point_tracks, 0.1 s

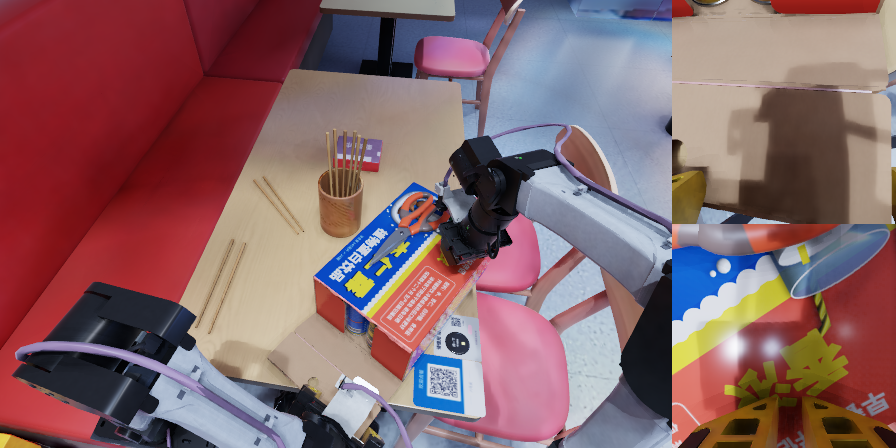R 218 57 704, -6 48 87, 95 -23 19, 12. L 9 316 650, 26 3 96, 83 50 -24, 93. Camera 725, 0 -65 -76
0: (484.2, 223.1, 0.599)
1: (450.1, 257.8, 0.701)
2: (465.9, 253.4, 0.707)
10: (319.0, 454.4, 0.534)
11: (370.4, 437.2, 0.636)
12: (313.3, 395.2, 0.663)

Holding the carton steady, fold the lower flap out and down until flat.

0: (479.0, 228.0, 0.614)
1: (446.5, 262.8, 0.714)
2: (462.0, 258.5, 0.720)
10: (320.6, 463.6, 0.529)
11: (366.5, 443.8, 0.637)
12: (310.4, 400.5, 0.657)
